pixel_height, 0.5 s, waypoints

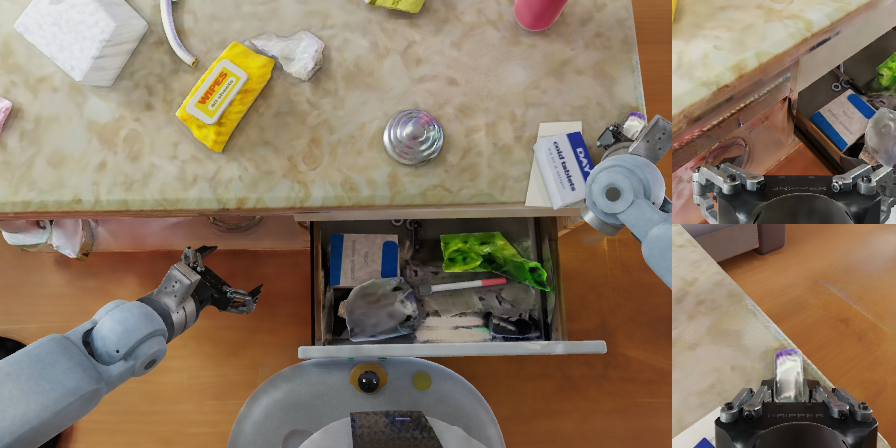R 500 1027 377, 40 74 54, 81 0 -59, 31. L -166 1090 158, 36 82 45, 78 -1 -63, 103. Camera 1426, 0 98 21, 100 0 0

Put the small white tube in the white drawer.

R632132414500500500469 L240266336500500500501
